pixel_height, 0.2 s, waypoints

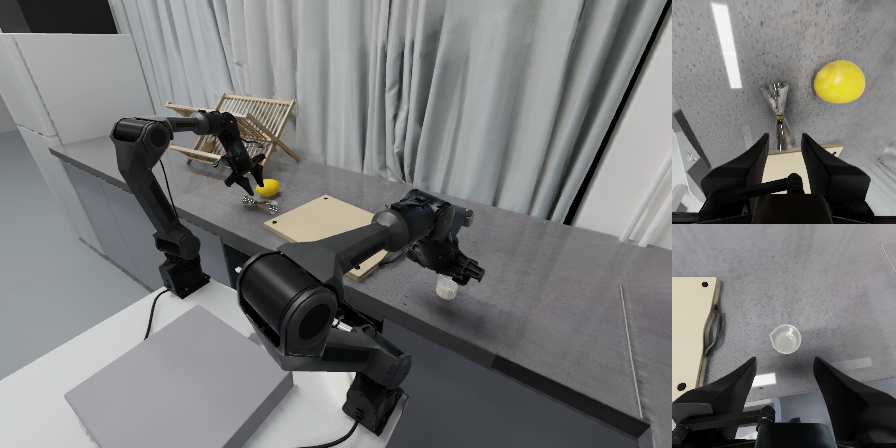R 219 405 493, 38 83 41, 72 0 -69, 73. L -261 415 918, 27 95 14, 54 -26 80, 39. Camera 499, 0 51 86, 100 0 0

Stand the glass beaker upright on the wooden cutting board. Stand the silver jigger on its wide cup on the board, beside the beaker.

R444269096501500499499 L253190074500492507499
